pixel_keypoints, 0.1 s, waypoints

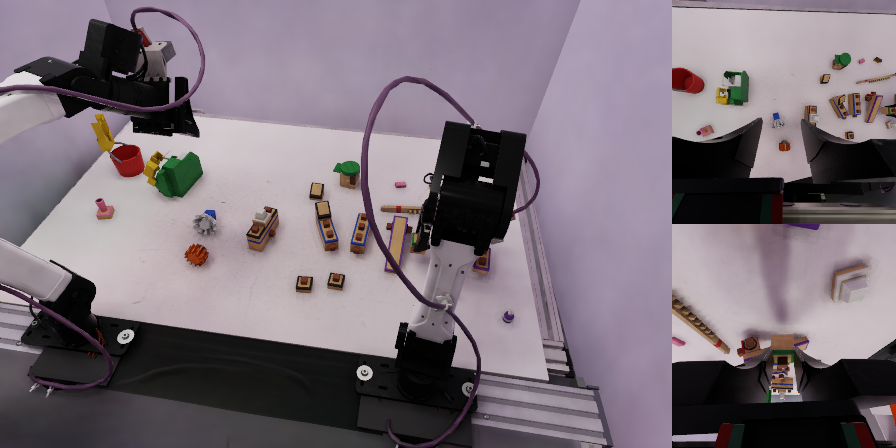R 180 36 904, -4 68 73, -17 71 -68, 31. L -302 -185 847, 32 -11 94, 95 10 -31, 61. Camera 727, 0 -70 -71

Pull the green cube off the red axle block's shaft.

R599432465584480473586503485 L317350525381352510352362519
